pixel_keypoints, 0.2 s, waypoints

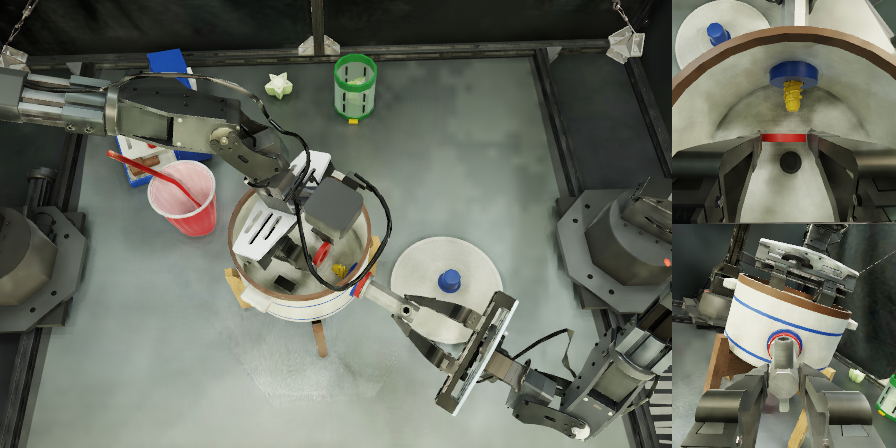R 85 104 640, -85 -47 24, 50 -86 7, 22. L -22 35 669, 42 61 67, -51 77 -39, 35. Camera 778, 0 -44 -90

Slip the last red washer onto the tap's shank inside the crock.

R661708500566639501575618499 L436457492481560500490540480
